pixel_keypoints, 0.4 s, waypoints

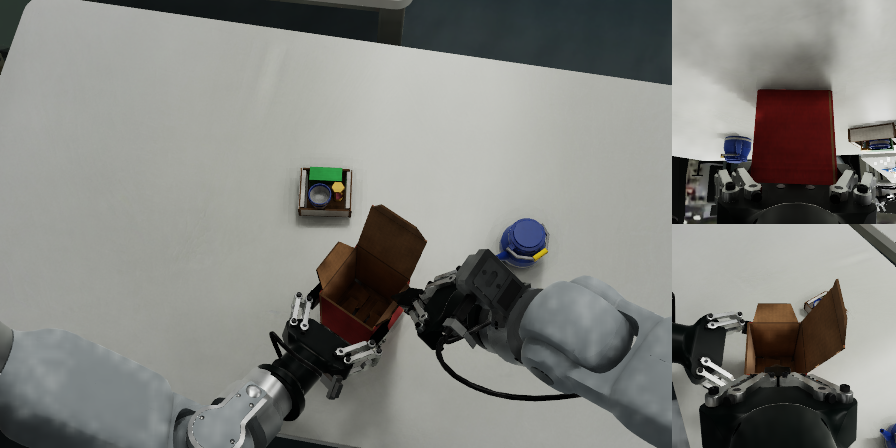R 69 86 1108, -50 -3 87, 59 -74 31, 0. L 34 92 1186, 54 -52 66, -81 -54 23, 79. Camera 1204, 0 -38 -92

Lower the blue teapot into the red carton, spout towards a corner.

R661644481593626486604598484 L473700500497580499558643501
